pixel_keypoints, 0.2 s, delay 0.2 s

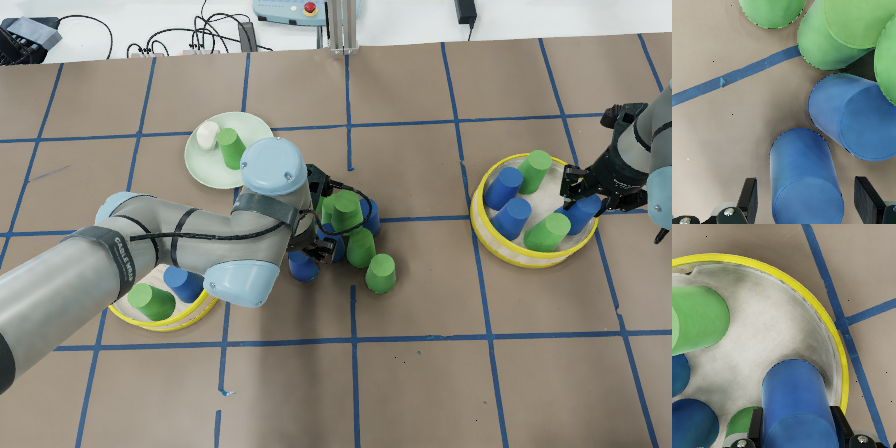R 438 -31 766, 5 40 91, 95 28 -17, 47. L -65 57 794, 4 40 91, 95 28 -17, 68. Camera 813, -5 -40 -91

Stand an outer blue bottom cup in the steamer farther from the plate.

R779426513735475507751481515 L456510507488560505442537506
